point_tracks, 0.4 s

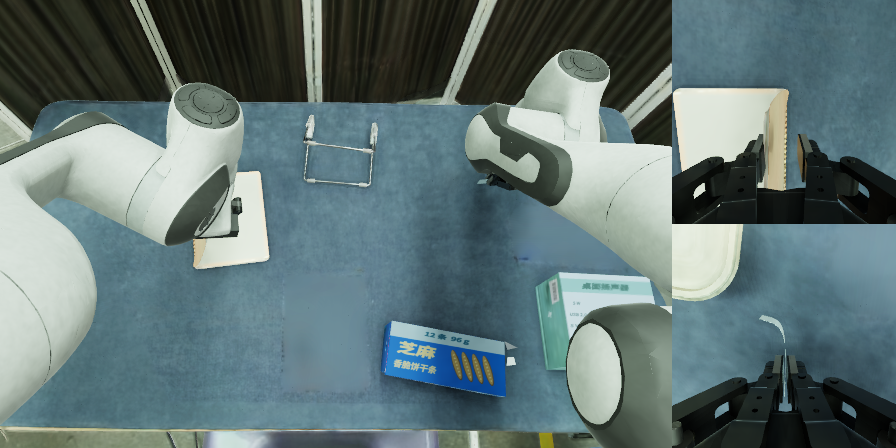R 324 -96 889, -3 36 93, 13 92 -36, 4. L -238 2 749, -31 40 87, -94 4 -35, 25. Camera 849, 2 -36 -93
0: (518.5, 146.3, 0.777)
1: (492.3, 172.3, 0.893)
2: (495.3, 182.5, 0.885)
10: (201.2, 193.1, 0.645)
11: (184.9, 225.5, 0.741)
12: (212.2, 224.4, 0.757)

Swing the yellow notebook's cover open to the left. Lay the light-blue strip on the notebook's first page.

0: (519.2, 146.9, 0.776)
1: (493.4, 173.6, 0.891)
2: (496.0, 182.4, 0.884)
10: (135.3, 206.7, 0.628)
11: (144.0, 237.1, 0.735)
12: (175.1, 233.1, 0.742)
